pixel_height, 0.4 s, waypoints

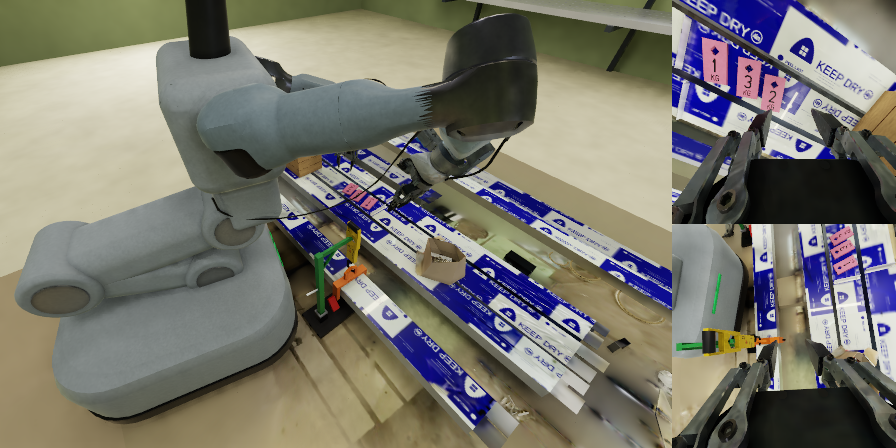R 175 599 667, -39 90 21, 79 21 58, 41. L 40 795 1155, -7 99 -11, -93 -3 37, 56. Camera 973, 0 71 71, 100 0 0

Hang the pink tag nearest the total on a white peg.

R395207374501500500501 L353177142507526488501
